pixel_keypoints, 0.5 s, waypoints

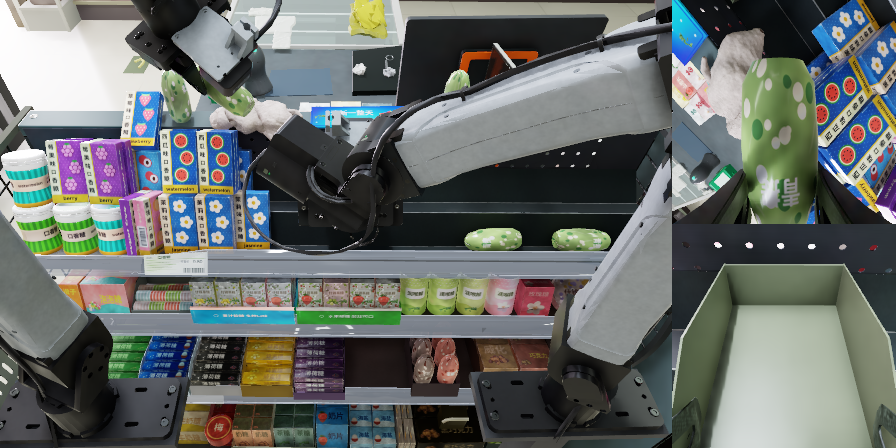R 18 -37 653, 1 -9 100, 100 -1 -1, 84. L -155 -183 579, 16 39 91, -62 75 -22, 34. Camera 566, 1 -69 -72

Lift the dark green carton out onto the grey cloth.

R514469527477464521547465524 L326157500360299501387258499
